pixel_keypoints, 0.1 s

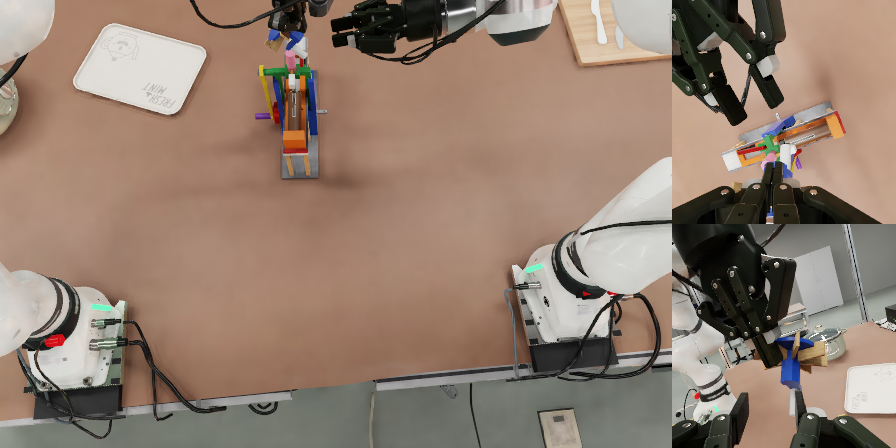R 3 -329 842, -98 15 11, -6 -80 60, 43. L -61 -335 822, 10 22 97, -36 92 -17, 4. Camera 1088, -1 -33 -94

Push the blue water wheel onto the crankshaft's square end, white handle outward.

R558194502490229506489201501 L444130489460209488463195488
